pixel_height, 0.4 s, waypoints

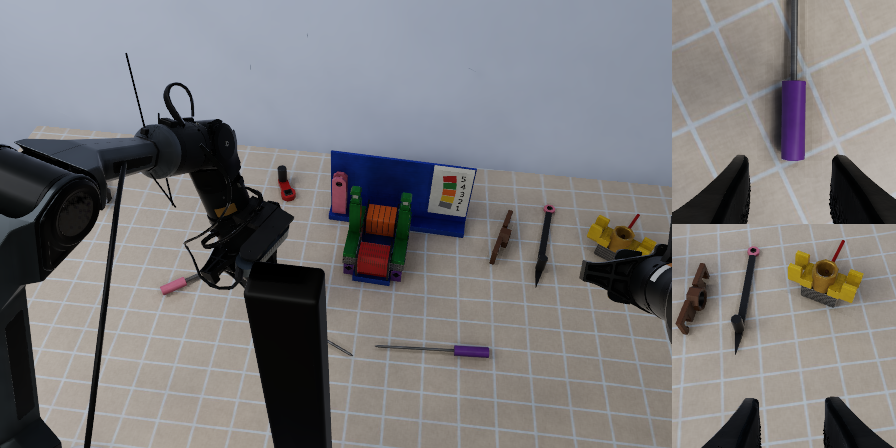R 334 556 432, 17 69 70, 97 -1 -23, 30. L -103 697 533, 25 96 -15, -53 1 -85, 33. Camera 766, 0 74 67, 100 0 0

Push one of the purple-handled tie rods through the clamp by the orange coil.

R636273210500500501501 L271303023500500500501
